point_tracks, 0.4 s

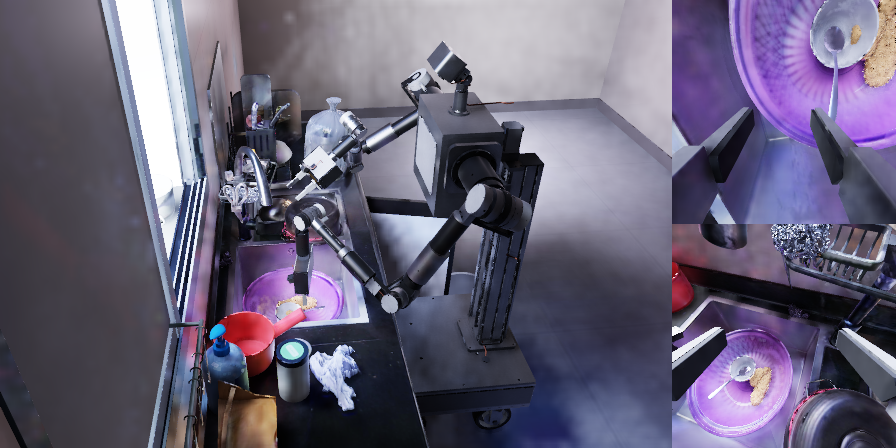R -138 -113 1997, -75 66 5, -40 -52 75, 77. L -98 237 1911, 2 83 56, 7 -56 83, 38. Camera 1491, 0 -83 -56
0: (321.7, 167.0, 1.990)
1: (300.2, 197.5, 1.960)
2: (290.2, 183.8, 2.033)
10: (304.0, 268.0, 1.844)
11: (306.7, 291.4, 1.935)
12: (304.7, 303.3, 1.887)

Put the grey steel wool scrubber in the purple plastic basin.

0: (302.5, 153.0, 1.971)
1: (279.8, 182.2, 1.932)
2: (269.3, 169.3, 2.003)
10: (304.1, 266.7, 1.928)
11: (312.4, 289.3, 2.016)
12: (309.5, 300.4, 1.969)
